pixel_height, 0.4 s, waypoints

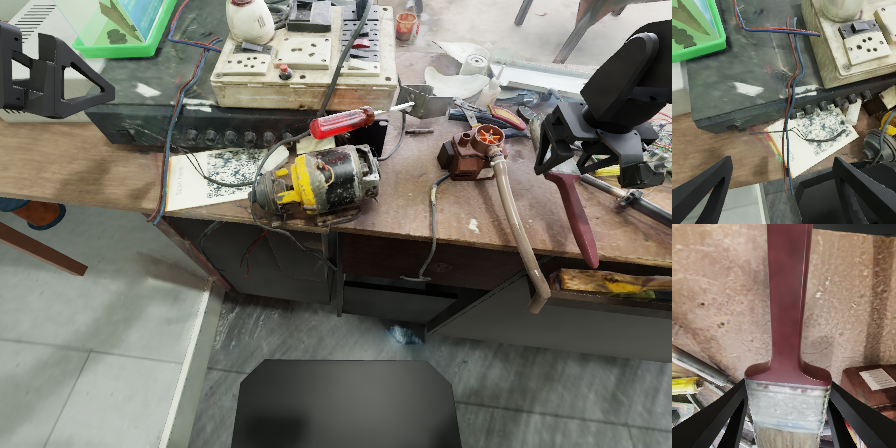R 339 352 297, 0 100 -2, -100 0 3, 57. L -287 207 293, 22 74 64, 95 -1 -31, 79. Base. Camera 410, 0 87 49, 100 0 0

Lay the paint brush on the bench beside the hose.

R551185032496495499490 L072084202500500501501 B500500500
